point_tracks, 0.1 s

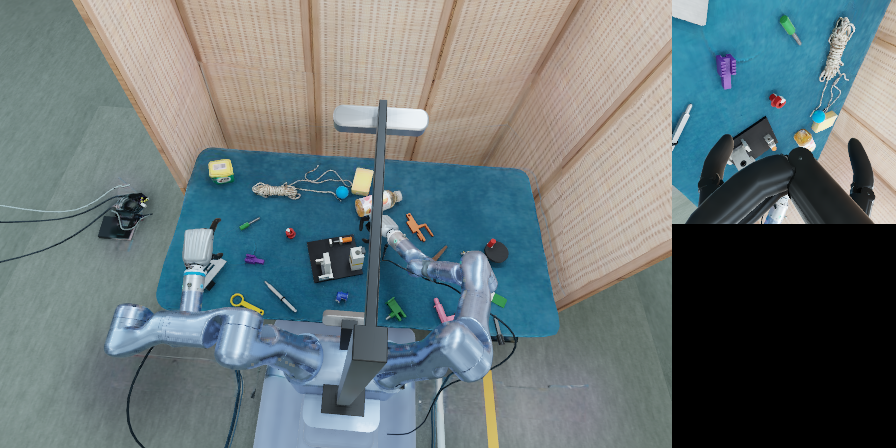R 96 38 1386, -86 38 35, -20 -87 45, 32, tips -32 98 114, -52 121 134, -52 87 95, -55 85 65, -70 83 53. L -360 47 1183, 50 -10 86, 0 -99 -11, 96, tips 30 78 138, 42 160 139, 38 76 82, 48 74 63, 62 70 51. Camera 1297, 2 -47 -88
0: (393.0, 221.9, 1.344)
1: (364.3, 240.9, 1.375)
2: (361.0, 228.2, 1.398)
3: (-0.032, 0.098, 0.114)
4: (-0.052, 0.121, 0.134)
5: (-0.052, 0.087, 0.095)
6: (-0.055, 0.085, 0.065)
7: (-0.070, 0.083, 0.053)
10: (186.3, 244.8, 1.080)
11: (218.3, 220.4, 1.177)
12: (219.6, 257.7, 1.190)
13: (0.030, 0.078, 0.138)
14: (0.042, 0.160, 0.139)
15: (0.038, 0.076, 0.082)
16: (0.048, 0.074, 0.063)
17: (0.062, 0.070, 0.051)

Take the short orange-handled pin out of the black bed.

0: (388.1, 223.6, 1.356)
1: (360.0, 242.6, 1.386)
2: (356.7, 230.2, 1.409)
